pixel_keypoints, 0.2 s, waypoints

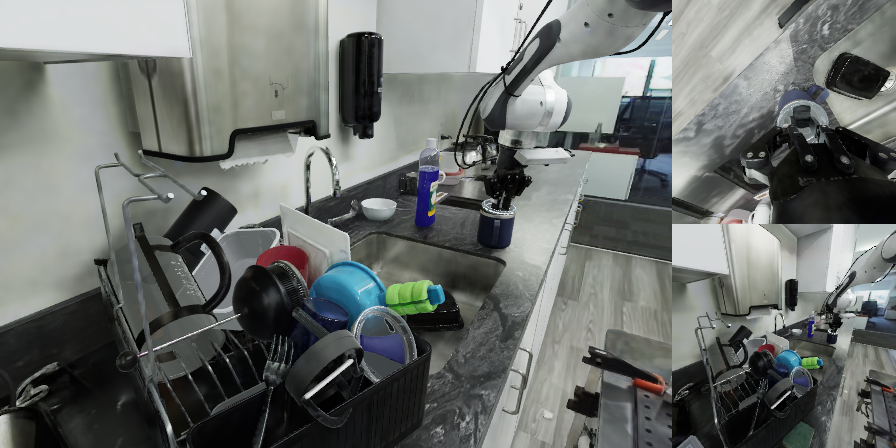R 446 -47 1057, -5 90 43, -95 9 -30, 30. Camera 586, 0 -94 -35

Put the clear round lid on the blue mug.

R668414526665478511660479520
